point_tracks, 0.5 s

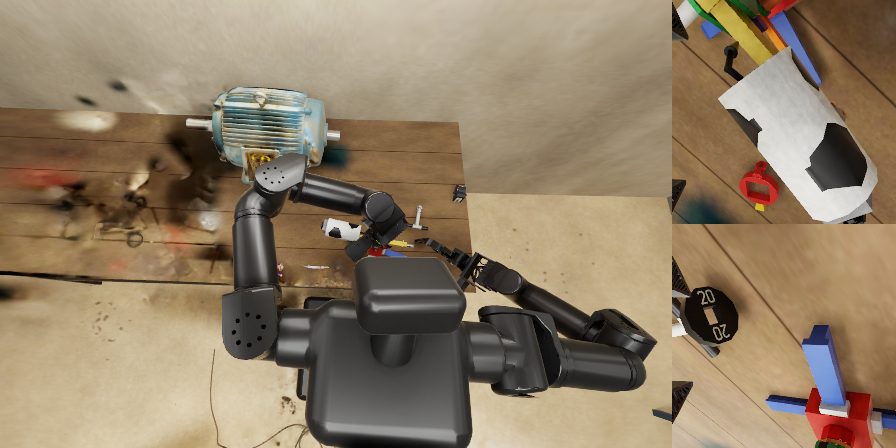R 367 78 1121, -49 -37 79, -68 -41 -61, 59. L 107 -16 1017, -13 -14 98, -64 -74 -19, 91. Camera 1179, 0 -29 -96
0: (456.4, 258.6, 1.026)
1: (435.8, 247.8, 1.145)
2: (426.1, 240.3, 1.097)
10: (375.6, 224.1, 0.900)
11: (356.5, 207.4, 1.007)
12: (376.3, 231.2, 1.028)

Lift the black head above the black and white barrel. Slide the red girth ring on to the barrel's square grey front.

0: (468.1, 229.4, 1.054)
1: (459.3, 221.0, 1.175)
2: (442.7, 215.5, 1.155)
10: (364.1, 205.8, 0.967)
11: (341.3, 200.6, 1.073)
12: (368.4, 210.3, 1.095)
